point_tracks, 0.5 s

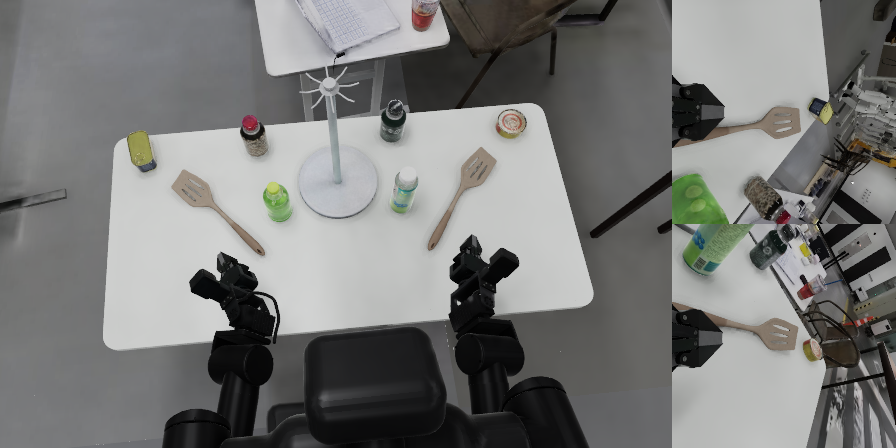R 316 44 1230, 18 -66 73, 87 45 19, 0. L -261 83 1229, -42 -56 72, 67 -72 -17, 0. Camera 1269, -1 -35 -94
0: (471.4, 280.4, 1.142)
1: (467.2, 240.8, 1.228)
2: (474.2, 244.5, 1.232)
10: (239.2, 292.3, 1.143)
11: (227.5, 256.1, 1.228)
12: (222.1, 262.2, 1.231)

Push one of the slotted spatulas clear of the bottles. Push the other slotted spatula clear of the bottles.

0: (468.1, 261.4, 1.135)
1: (468.3, 232.8, 1.236)
2: (474.0, 238.7, 1.239)
10: (235.3, 273.2, 1.135)
11: (222.8, 249.0, 1.234)
12: (219.2, 256.5, 1.237)
